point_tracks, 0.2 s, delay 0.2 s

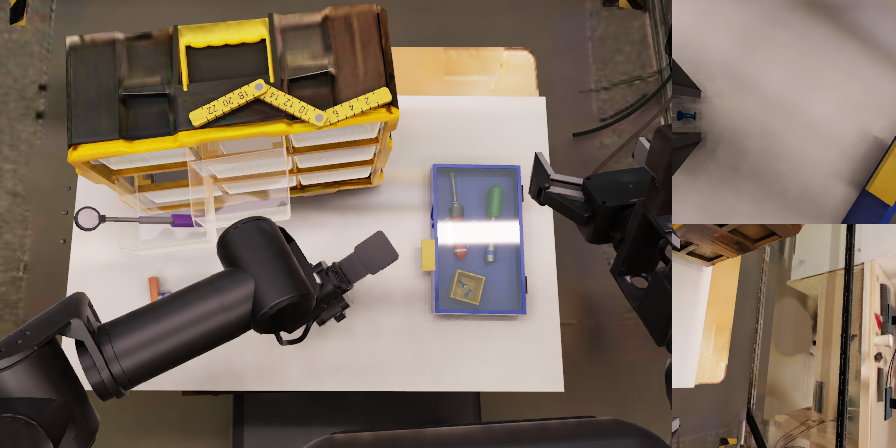R 271 -86 650, -13 -69 71, 99 -15 4, 107. L -4 107 951, 17 7 98, 55 82 -15, 26. Camera 975, 0 -18 -98
0: (634.3, 221.3, 0.565)
1: (525.5, 154.3, 0.648)
2: (637.0, 138.3, 0.653)
10: (319.3, 294.1, 0.833)
11: (341.7, 302.2, 0.948)
12: (325.9, 278.3, 0.955)

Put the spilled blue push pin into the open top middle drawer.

10: (319.6, 294.3, 0.836)
11: (342.0, 302.2, 0.951)
12: (326.4, 278.7, 0.958)
